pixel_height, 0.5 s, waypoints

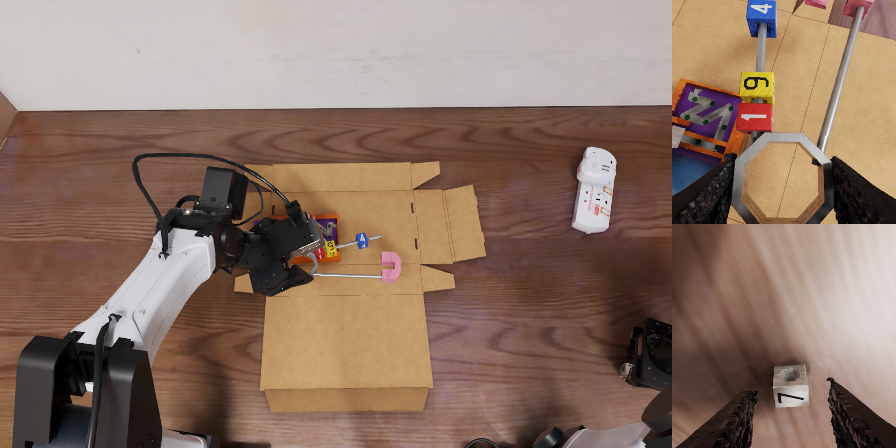R 486 787 171, 0 100 0, -36 0 -93, 41. L -65 693 320, 62 77 17, 29 -2 -96, 52. Camera 818, -1 87 50, 100 1 0

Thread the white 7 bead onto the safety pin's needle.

R629370015499497502501 L301264125500500500459
